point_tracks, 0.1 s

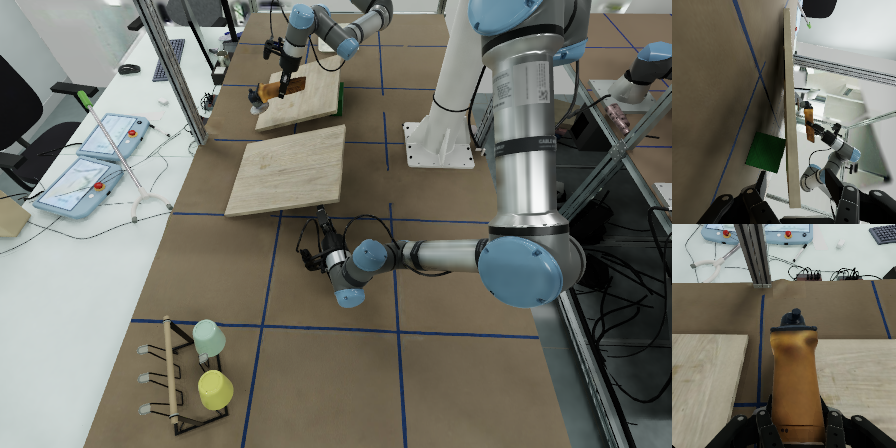R -215 -529 1369, -33 52 79, 7 -82 57, 55. L -39 -33 1104, -25 -74 63, -29 -56 -78, 75. Camera 1000, -1 -57 -82
0: (288.9, 65.3, 1.274)
1: (280.7, 97.5, 1.347)
2: (283.6, 86.2, 1.390)
10: (333.1, 242.4, 1.028)
11: (319.2, 204.8, 1.067)
12: (328.6, 221.9, 1.140)

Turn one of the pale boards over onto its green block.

0: (289.0, 65.3, 1.274)
1: (281.5, 94.4, 1.359)
2: (282.9, 89.2, 1.378)
10: (333.0, 242.3, 1.029)
11: (319.2, 204.8, 1.068)
12: (328.4, 221.7, 1.140)
